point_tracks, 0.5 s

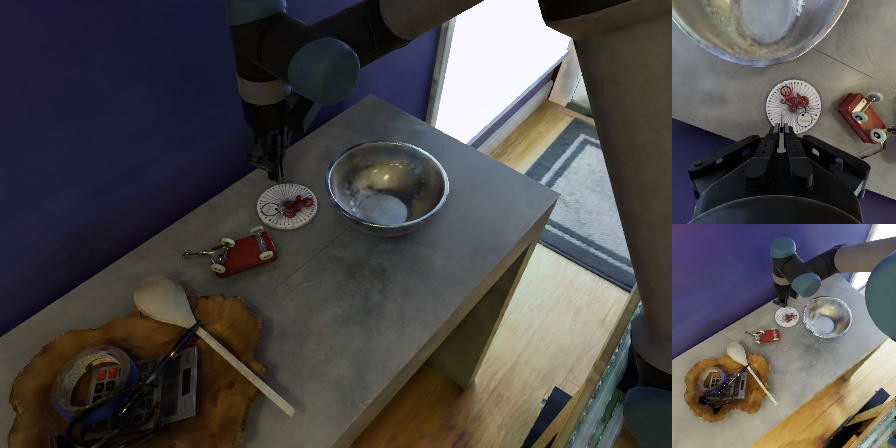R -101 -92 875, 1 66 75, -35 71 -62, 6. Camera 662, 0 -66 -75
0: (268.3, 110.6, 0.784)
1: (279.1, 164.3, 0.883)
2: (272.5, 174.4, 0.867)

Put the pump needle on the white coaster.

0: (266.7, 124.0, 0.802)
1: (276.6, 176.4, 0.898)
2: (271.8, 184.2, 0.886)
